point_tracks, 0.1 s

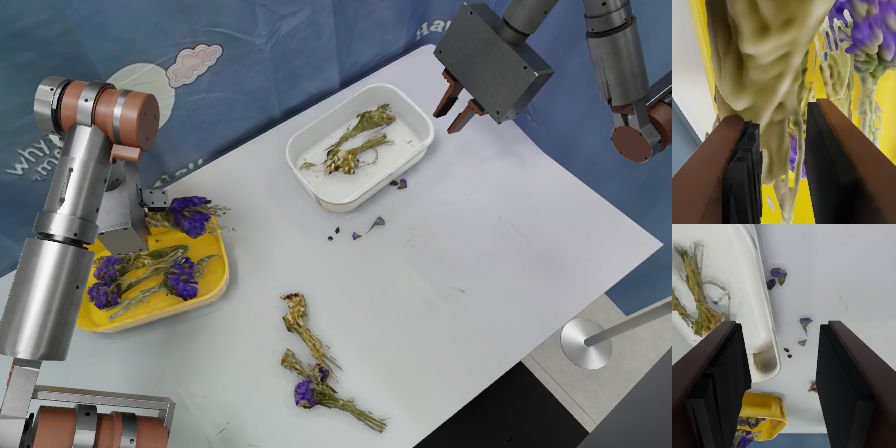R 171 -160 778, -36 58 73, 55 77 -33, 26. L -288 1 761, -7 40 91, 26 89 -37, 15. Camera 809, 0 -40 -92
0: (498.0, 51.2, 0.690)
1: (441.1, 106.4, 0.786)
2: (460.3, 128.0, 0.770)
10: (113.0, 186.1, 0.651)
11: (140.4, 235.3, 0.754)
12: (137.6, 213.9, 0.767)

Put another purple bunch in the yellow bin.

0: (497.9, 51.1, 0.690)
1: (441.0, 106.3, 0.785)
2: (460.2, 127.9, 0.770)
10: (87.2, 189.2, 0.652)
11: (117.9, 238.2, 0.755)
12: (115.9, 217.4, 0.768)
